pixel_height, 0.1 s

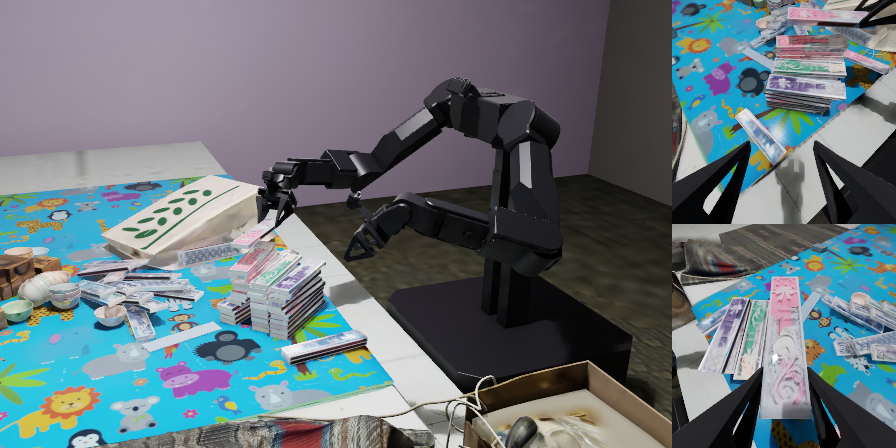R -184 641 1773, -25 62 -75, -94 2 34, 48. L 40 620 1513, -68 71 20, 28 1 96, 72. Camera 853, 0 34 94, 100 0 0

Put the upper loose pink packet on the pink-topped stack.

R265221218500499503487 L353251233500500500499
